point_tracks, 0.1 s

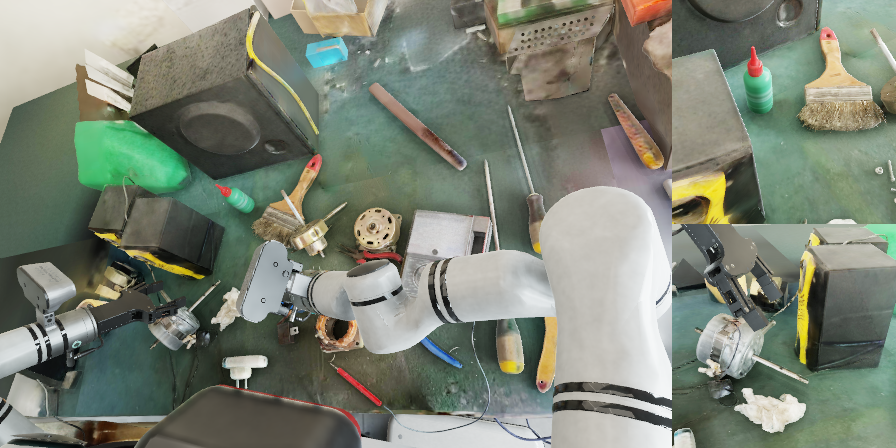R -102 104 733, -46 8 89, 28 -93 23, 34. L -308 129 787, 60 -20 78, 79 34 -52, 64. Camera 731, -40 -36 -84
0: (303.1, 289.8, 0.627)
1: (270.4, 301.4, 0.727)
2: (280.4, 270.8, 0.739)
10: (98.3, 320.1, 0.694)
11: (180.0, 305.4, 0.765)
12: (152.8, 285.7, 0.809)

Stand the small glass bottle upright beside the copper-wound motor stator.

0: (292.6, 347.0, 0.615)
1: (261.2, 358.9, 0.709)
2: (262.4, 346.3, 0.716)
